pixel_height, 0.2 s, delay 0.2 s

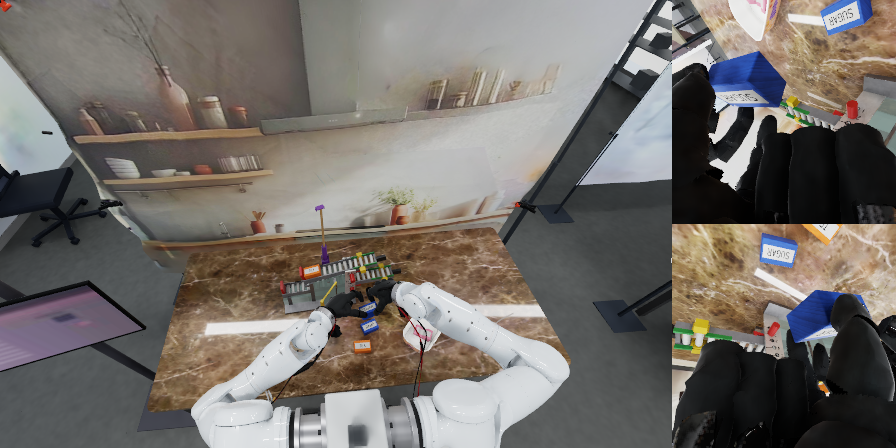R 122 1001 483, -55 77 -32, 9 -32 -94, 38, tips 2 -115 211, 11 -169 196, -24 -127 100, -12 -129 91, 9 -120 82. L 68 1006 475, 91 40 -6, -8 32 94, 54, tips -40 110 206, -24 173 201, -28 125 101, -16 122 93, 2 118 86. Camera 1237, -2 75 66, 100 2 0

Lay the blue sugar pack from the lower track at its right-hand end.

R393295238509500511462t500500500l500500500 L353305253500499501503t500500500i500500500m500500500
